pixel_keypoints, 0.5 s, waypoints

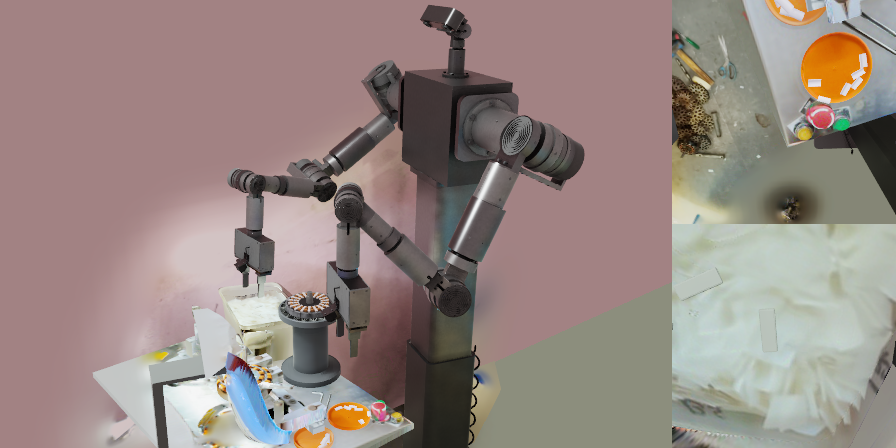R -234 180 2026, -6 96 28, -57 -26 78, 80. L 23 250 1539, -1 93 36, -32 -34 88, 80. Camera 1015, 0 -94 -34

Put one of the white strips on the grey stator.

R421542496432610501413591499 L512599501
